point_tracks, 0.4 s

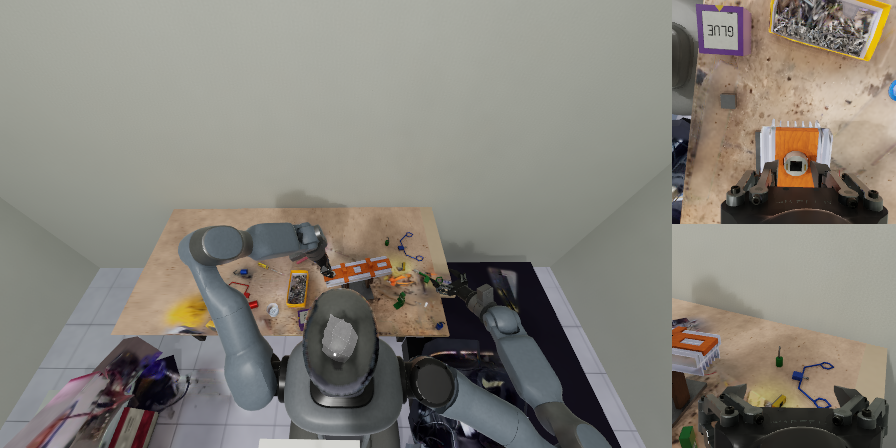R 426 205 1137, -37 -37 85, 91 -35 24, 93. L -21 210 1176, 29 56 78, -21 -76 62, 35. Camera 1254, -3 -62 -78
0: (461.1, 290.2, 1.035)
1: (427.8, 279.0, 1.123)
2: (450.2, 268.3, 1.151)
10: (321.9, 260.5, 1.082)
11: (329.8, 267.7, 1.193)
12: (332.4, 279.0, 1.159)

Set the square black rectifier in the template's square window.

0: (461.1, 290.2, 1.035)
1: (427.7, 279.1, 1.123)
2: (450.2, 268.2, 1.151)
10: (314.0, 262.1, 1.047)
11: (324.1, 268.0, 1.159)
12: (326.8, 279.8, 1.126)
